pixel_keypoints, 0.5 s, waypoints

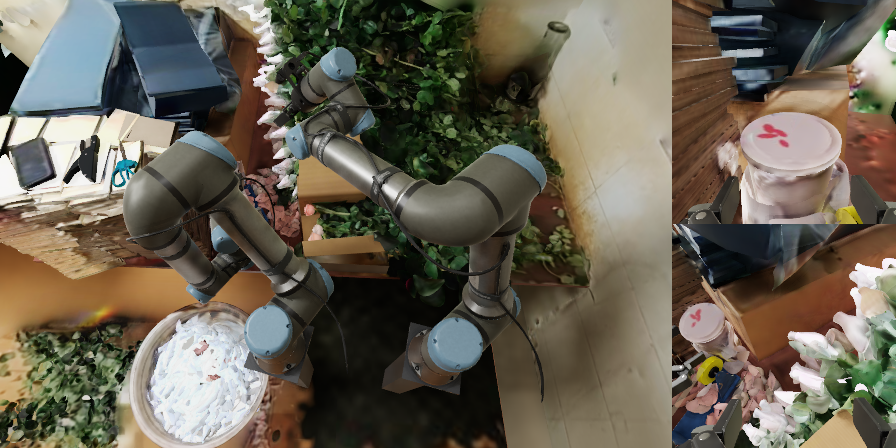R -152 -330 1063, -54 9 84, 53 -74 42, 87. L -388 -172 1162, -28 -73 62, 96 -25 14, 88. Camera 1098, 0 -48 -88

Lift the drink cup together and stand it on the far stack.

R409368579385413558398370561 L386459500398416499368426501
